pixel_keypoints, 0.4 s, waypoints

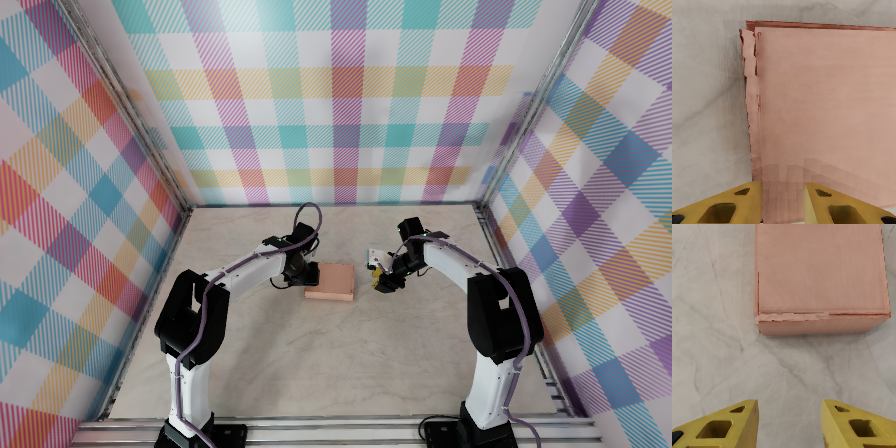R 116 166 870, -60 49 64, 9 -75 65, 29. L -81 171 898, 20 44 87, 98 -3 -20, 19. Camera 860, -1 -64 -77

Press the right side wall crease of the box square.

R570560499539598496539572503 L461569505480587503465587505
